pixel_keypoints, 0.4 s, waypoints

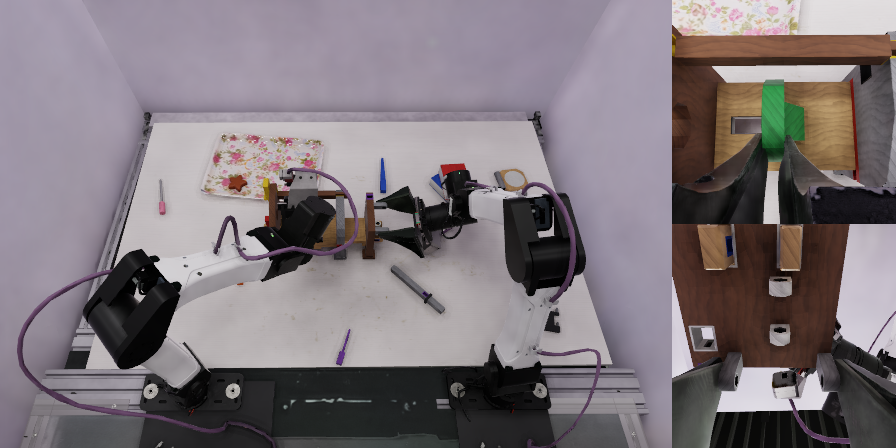R 107 -9 994, -93 21 31, 1 84 -54, 76. L -71 -8 982, -1 -46 89, 100 -1 1, 14. Camera 952, 0 -53 -85

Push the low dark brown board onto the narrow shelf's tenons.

R599475502545477490547508512 L464536500472494500463494500
